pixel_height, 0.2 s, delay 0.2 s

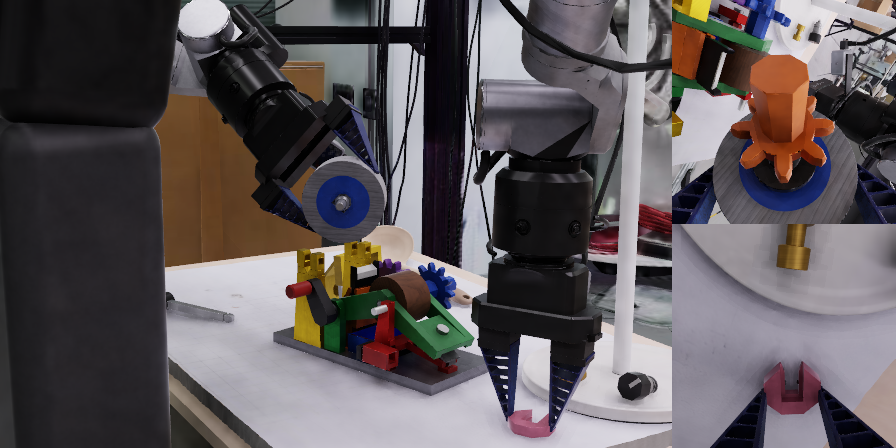R 186 370 872, 1 100 1, 84 0 -54, 41. L 10 195 1057, 60 56 -57, 65 -76 -7, 90. Camera 385, 0 21 98, 100 0 0

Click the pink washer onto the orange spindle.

R517366061519503498459 L345199190500500500460
